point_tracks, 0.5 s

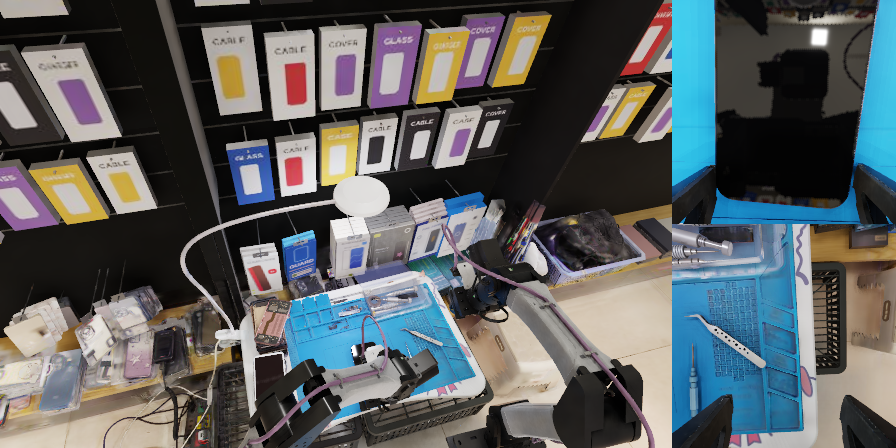R 316 203 944, -8 40 91, 98 -15 15, 54. L 101 417 954, -12 46 88, 96 -17 22, 71. Camera 1000, 0 -68 -74
0: (484.8, 294.7, 0.834)
1: (449.8, 308.7, 0.938)
2: (477.8, 303.3, 0.949)
10: (387.9, 387.1, 0.848)
11: (393.2, 386.0, 0.964)
12: (359.3, 395.8, 0.944)

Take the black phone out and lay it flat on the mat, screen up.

0: (484.8, 294.7, 0.834)
1: (449.9, 308.7, 0.938)
2: (477.7, 303.3, 0.949)
10: (388.0, 386.1, 0.843)
11: (395.6, 384.8, 0.960)
12: (356.5, 396.0, 0.937)
